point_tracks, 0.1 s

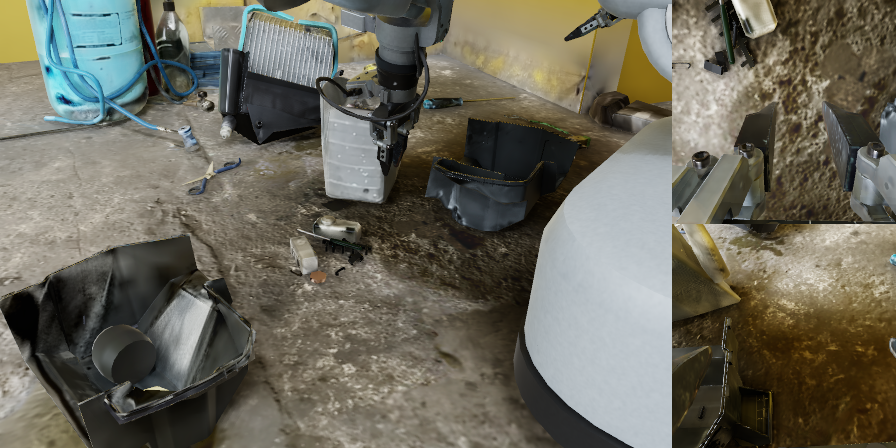R 448 -360 1148, -69 33 64, 51 -40 76, 101. L 85 -91 931, -1 73 69, 61 -54 58, 28. Camera 527, 0 -87 -48
0: (634.1, -0.4, 1.071)
1: (563.5, 41.1, 1.102)
2: (577.3, 30.7, 1.194)
10: (397.1, 97.8, 0.849)
11: (399.4, 158.0, 0.945)
12: (382.1, 172.8, 0.917)

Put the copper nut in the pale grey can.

0: (634.0, -0.3, 1.071)
1: (563.4, 41.1, 1.102)
2: (577.2, 30.8, 1.194)
10: (381.9, 107.4, 0.839)
11: (382.3, 169.4, 0.933)
12: (363.5, 183.6, 0.903)
